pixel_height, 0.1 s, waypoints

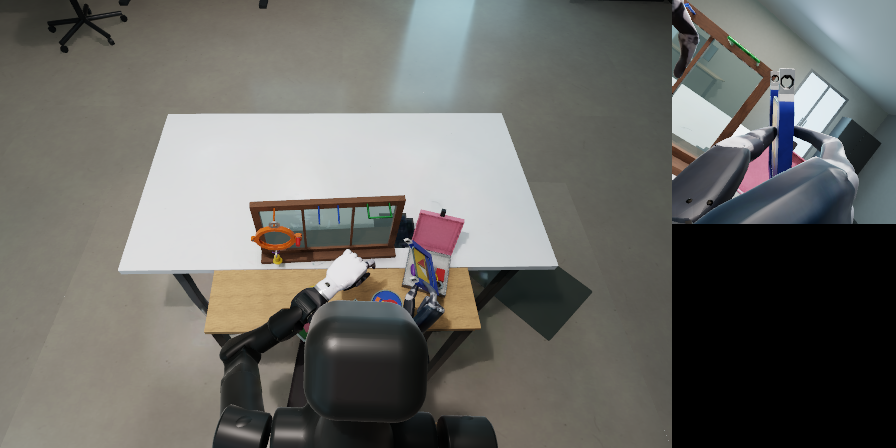R 243 982 470, -7 -32 95, 78 -60 -14, 13, tips 1 94 166, 1 131 180, -12 97 120, -32 101 120, -51 103 118. L 114 1015 520, 59 71 39, 51 -70 49, 17, tips -13 112 155, -13 156 160, 5 116 106, 20 117 104, 41 119 104. Camera 1200, 1 83 56, 100 -1 0

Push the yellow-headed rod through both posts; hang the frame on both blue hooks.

R421282218500501500487t500499500i500499500 L359276153486486493510t500500500i500501500m500500500
